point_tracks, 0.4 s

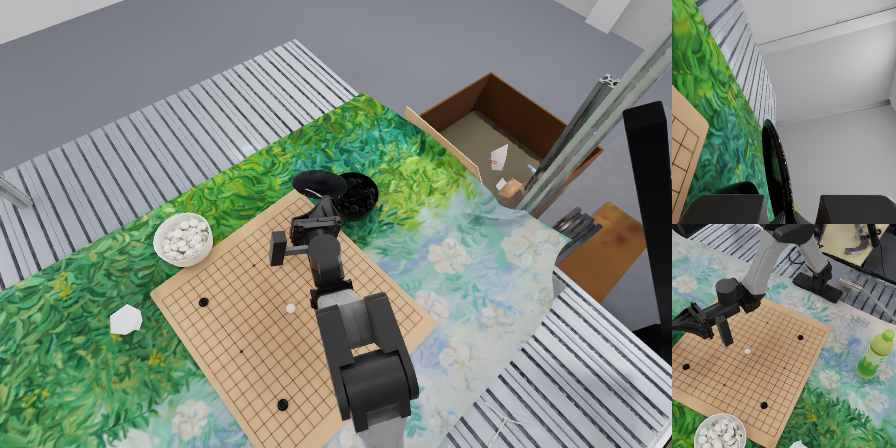R -20 -51 810, -25 -81 52, 21 -58 -79, 6. Camera 805, 0 -49 -87
0: (340.9, 246.8, 0.747)
1: (325.9, 204.8, 0.820)
2: (328.0, 197.6, 0.800)

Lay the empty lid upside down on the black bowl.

0: (359.6, 242.3, 0.766)
1: (348.4, 197.8, 0.832)
2: (349.3, 192.8, 0.814)
